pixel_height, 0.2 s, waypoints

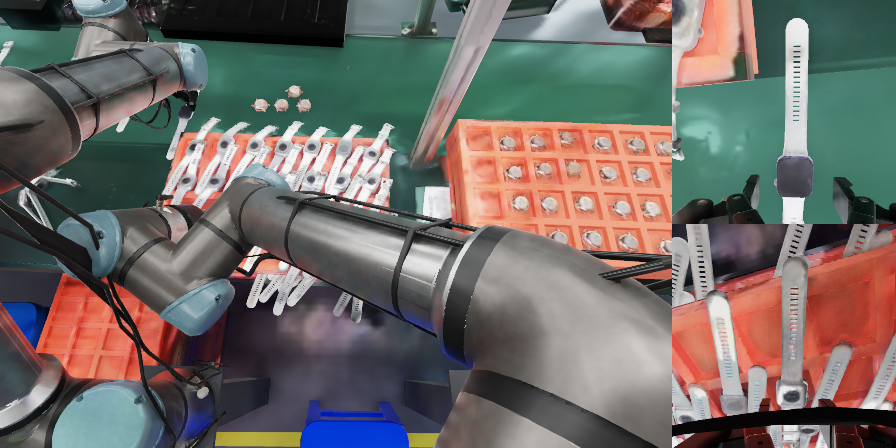R -225 626 278, 17 85 49, -95 1 33, 42. L -406 695 632, 2 99 14, -99 0 15, 64. Camera 737, 0 92 39, 100 1 0

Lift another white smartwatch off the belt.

R224219111500500500499 L184108025500499500486
